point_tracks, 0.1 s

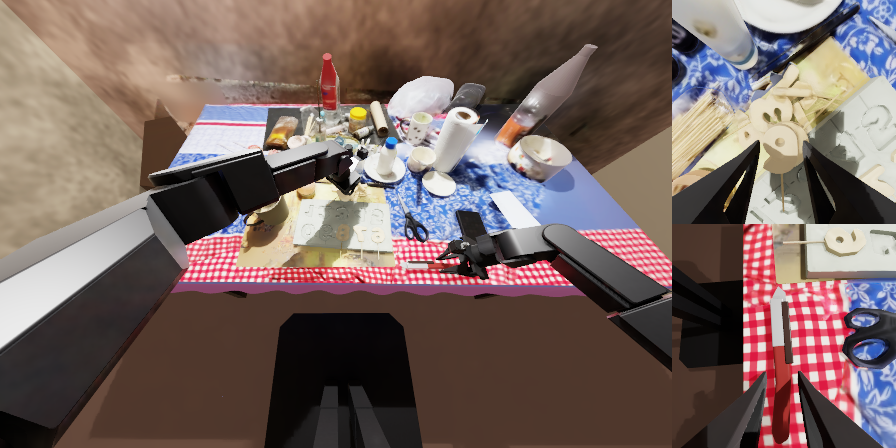R 304 117 538, -55 40 73, 6 -86 51, 35. L 34 -122 642, 21 32 92, 66 65 -38, 47. Base. Camera 546, 0 -50 -87
0: (490.6, 253.1, 0.450)
1: (444.4, 274.5, 0.524)
2: (440.1, 256.0, 0.552)
10: (338.9, 167.4, 0.531)
11: (352.7, 194.2, 0.629)
12: (339.3, 182.7, 0.654)
base: (0.000, 0.000, 0.000)

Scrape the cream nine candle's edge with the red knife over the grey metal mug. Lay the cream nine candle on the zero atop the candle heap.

0: (490.7, 253.3, 0.453)
1: (445.0, 275.1, 0.527)
2: (440.7, 255.6, 0.556)
10: (341.5, 167.6, 0.530)
11: (355.6, 194.9, 0.626)
12: (341.2, 182.5, 0.654)
